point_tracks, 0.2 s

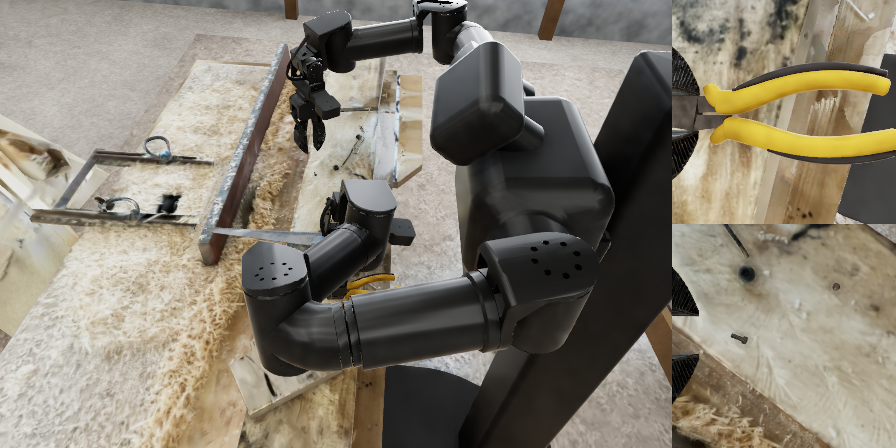R -68 -208 1319, 0 69 72, -87 36 -34, 27. L -6 139 1042, -16 70 69, 15 71 -68, 24. Camera 885, 0 -69 -72
0: (308.8, 108.3, 1.233)
1: (318.3, 144.1, 1.327)
2: (302.9, 149.4, 1.311)
10: (342.9, 251.9, 0.959)
11: (334.6, 297.8, 1.027)
12: (331.5, 281.0, 1.057)

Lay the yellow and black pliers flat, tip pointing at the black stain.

0: (308.8, 108.3, 1.233)
1: (318.2, 144.2, 1.327)
2: (303.0, 149.4, 1.311)
10: (344.8, 253.5, 0.954)
11: (333.4, 294.1, 1.031)
12: (334.9, 283.4, 1.050)
